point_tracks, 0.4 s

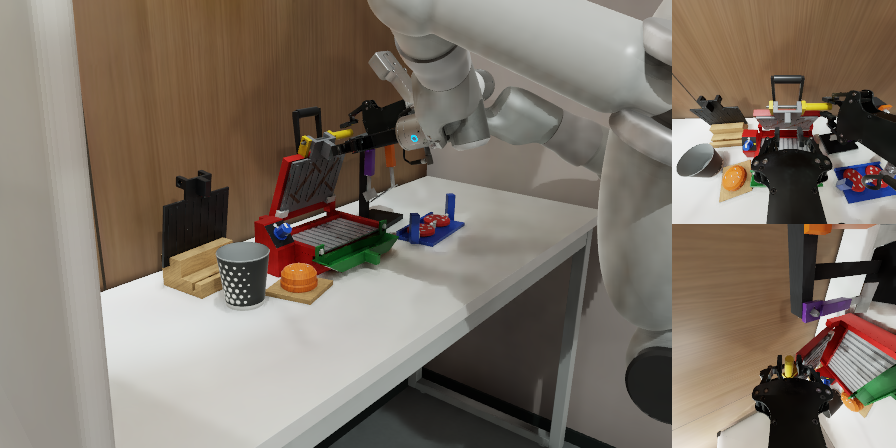R 30 -180 1264, -83 25 50, 31 95 5, 26. L 18 -138 1167, -72 10 69, 65 -24 72, 31. Camera 467, 0 -95 -32
0: (405.6, 111.6, 1.205)
1: (347.7, 121.0, 1.263)
2: (355.0, 143.4, 1.265)
10: (398.3, 135.0, 1.085)
11: (355.2, 145.5, 1.186)
12: (336.9, 150.0, 1.149)

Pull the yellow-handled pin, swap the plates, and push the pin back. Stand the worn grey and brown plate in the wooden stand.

0: (405.6, 111.6, 1.205)
1: (347.7, 121.0, 1.263)
2: (355.0, 143.4, 1.266)
10: (389.3, 137.3, 1.096)
11: (347.6, 146.6, 1.197)
12: (328.9, 151.2, 1.160)
